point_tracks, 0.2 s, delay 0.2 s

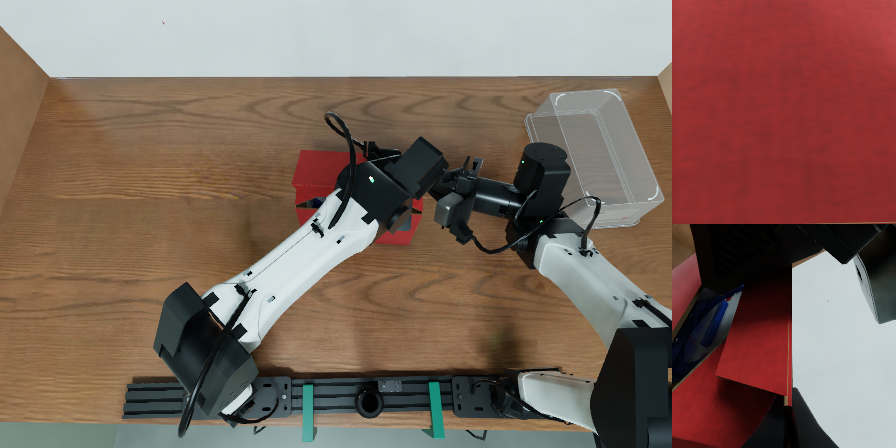R 149 -75 678, -90 -27 35, -1 -77 -63, 3. L 70 -27 691, 5 -4 100, 100 5 -5, 0. Camera 820, -2 -37 -93
0: (493.7, 198.4, 0.637)
1: (421.2, 186.5, 0.685)
2: (422.9, 175.5, 0.671)
10: (380.1, 208.8, 0.571)
11: (381.5, 208.8, 0.690)
12: (370.2, 208.3, 0.691)

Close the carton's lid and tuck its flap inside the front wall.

0: (493.1, 200.3, 0.634)
1: (419.4, 190.4, 0.679)
2: (420.8, 180.3, 0.667)
10: (377.5, 192.0, 0.569)
11: (378.8, 189.8, 0.688)
12: (367.4, 189.6, 0.688)
